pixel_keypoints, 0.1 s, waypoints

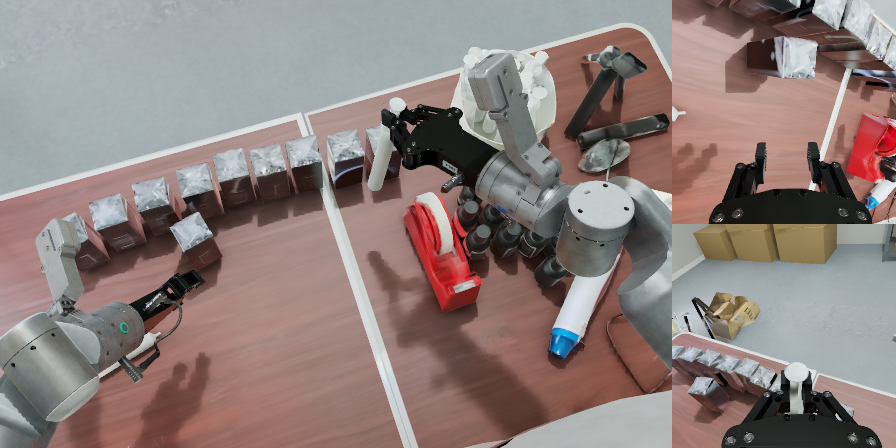R 69 -123 798, -70 -52 49, 71 -58 40, 10. L -192 85 873, 27 -18 95, 69 -65 -32, 38. Camera 1012, 0 -33 -94

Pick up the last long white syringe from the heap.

R661399503572332506584319501 L283656513348591515322645511
